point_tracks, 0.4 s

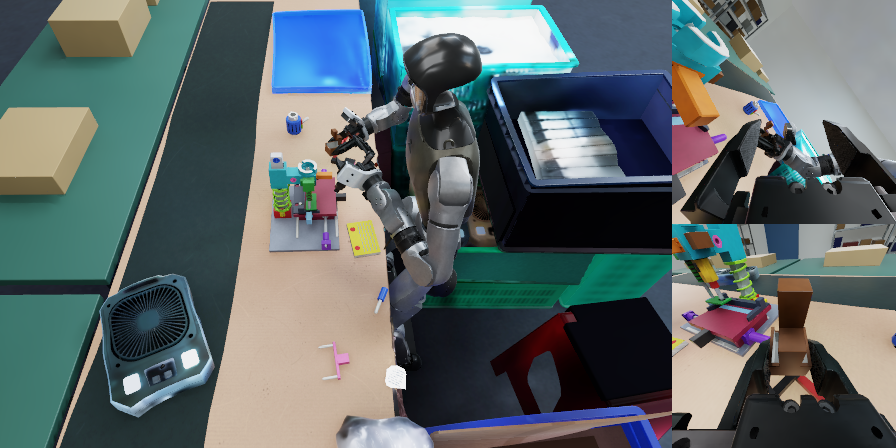R -11 -216 1289, -84 53 -10, -47 -63 62, 34. L 26 -184 1099, -51 -76 40, 55 -65 -53, 69. Camera 948, 0 -61 -79
0: (366.8, 127.8, 1.301)
1: (336.6, 153.9, 1.272)
2: (327.9, 144.2, 1.306)
10: (373.0, 184.6, 1.051)
11: (356.9, 135.7, 1.076)
12: (336.6, 162.4, 1.123)

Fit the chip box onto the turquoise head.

0: (360.0, 128.9, 1.293)
1: (329.2, 154.1, 1.267)
2: (325.3, 150.6, 1.278)
10: (372.8, 181.4, 1.051)
11: (357.4, 132.0, 1.074)
12: (336.6, 158.8, 1.122)
